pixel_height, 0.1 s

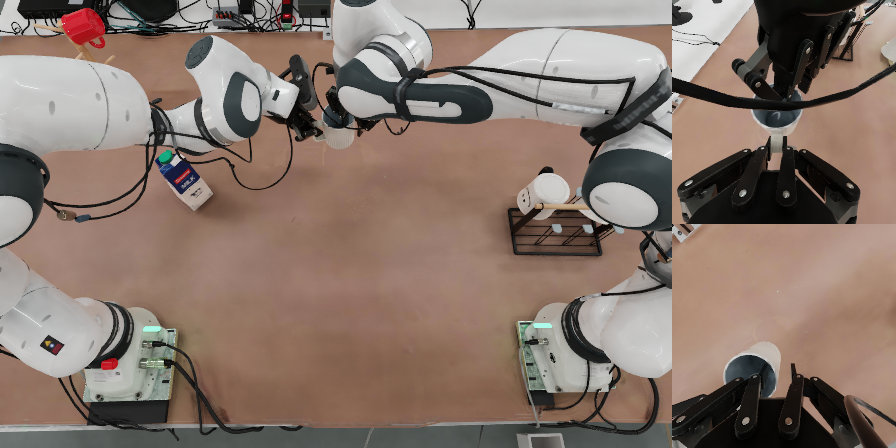R 35 808 561, 1 100 0, 83 -1 -55, 40. L -55 827 569, 53 84 13, 23 0 -97, 19. Camera 1036, -1 93 36, 100 1 0

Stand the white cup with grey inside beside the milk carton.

R354118262500500500499 L316128211500500500481
